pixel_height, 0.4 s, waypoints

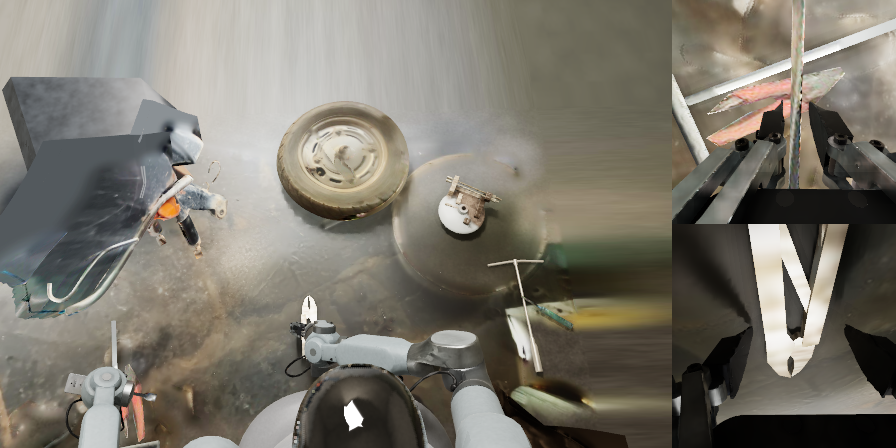R -81 1593 306, -18 91 38, -98 -18 -5, 72. L -594 1498 104, -27 96 5, 18 0 98, 20. Camera 1612, 0 93 37, 100 0 0

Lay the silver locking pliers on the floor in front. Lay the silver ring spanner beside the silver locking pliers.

R309323024500500500502 L118391113500500500480
